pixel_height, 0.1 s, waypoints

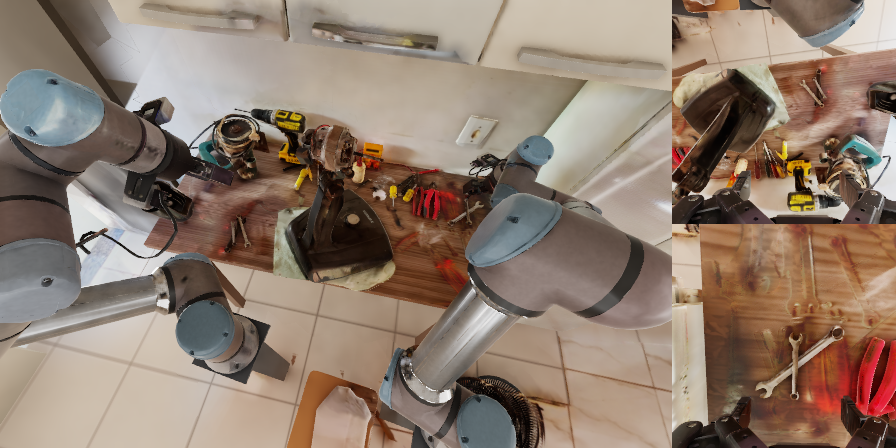R 500 810 590, 3 97 24, -99 0 13, 87. L -253 475 400, 16 88 45, -94 0 33, 88. Camera 911, 1 86 51, 100 -1 0

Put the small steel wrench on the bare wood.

R473207053500500500460
